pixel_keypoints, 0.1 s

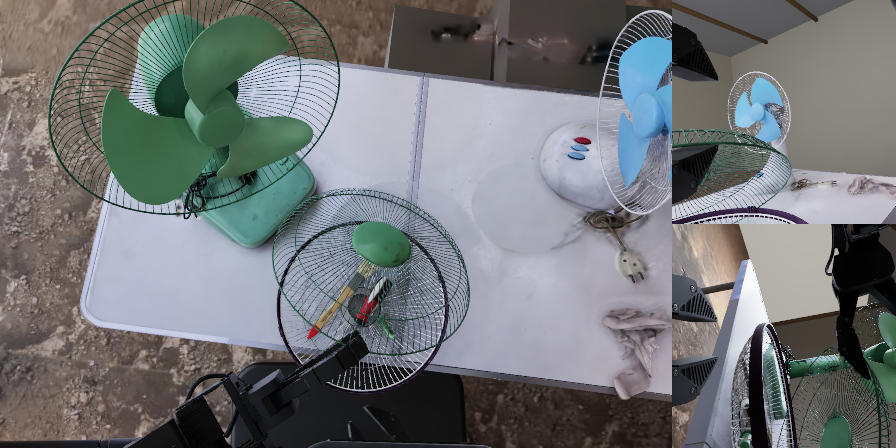R 46 343 915, -67 -72 18, 73 -61 31, 34. L 33 169 741, 84 -53 5, 0 9 100, 61. Camera 993, 0 -22 -98

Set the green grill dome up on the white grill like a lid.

R573865500514810499538774501 L450751497520676492522688498
